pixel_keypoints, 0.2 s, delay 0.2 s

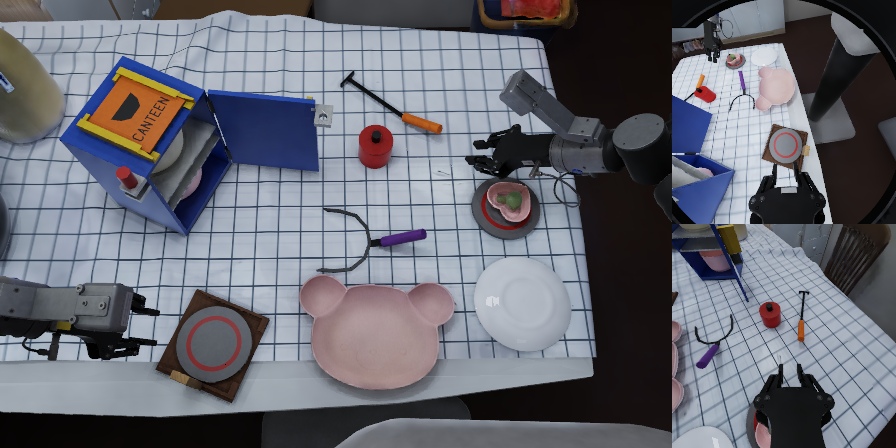R 230 -116 889, -61 -7 79, 51 -79 33, 24. L -242 131 701, 53 27 81, -7 96 -28, 30. Camera 856, 0 -37 -93

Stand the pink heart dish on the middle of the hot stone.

R737424448669452471673420460 L178576490290593475281532475
